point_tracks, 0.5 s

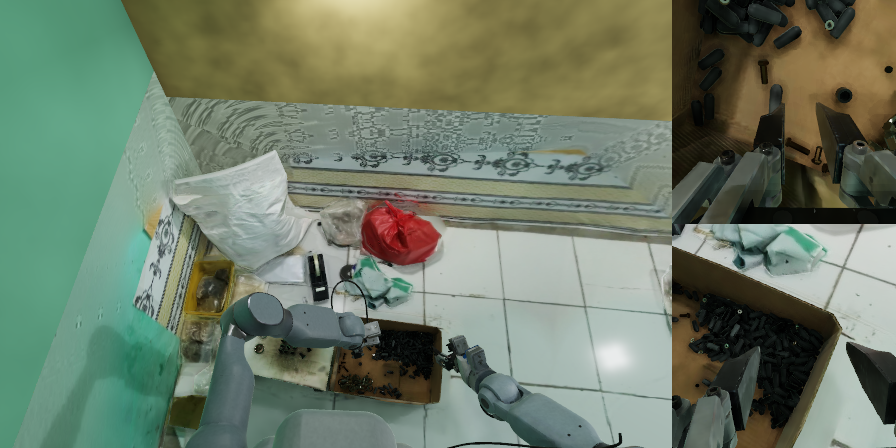R 332 378 1331, -24 -14 96, 93 -33 18, 59. L 76 441 1483, 14 45 88, 24 85 -47, 21. Camera 1568, 0 -49 -87
0: (462.1, 362.1, 1.215)
1: (430.8, 349.6, 1.323)
2: (453.1, 340.1, 1.338)
10: (354.3, 343.1, 1.377)
11: (359.2, 356.0, 1.474)
12: (356.1, 344.4, 1.493)

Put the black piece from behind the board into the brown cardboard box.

0: (462.1, 362.0, 1.215)
1: (430.8, 349.7, 1.323)
2: (453.2, 340.0, 1.338)
10: (353.3, 340.0, 1.390)
11: (356.7, 354.8, 1.484)
12: (355.2, 341.5, 1.506)
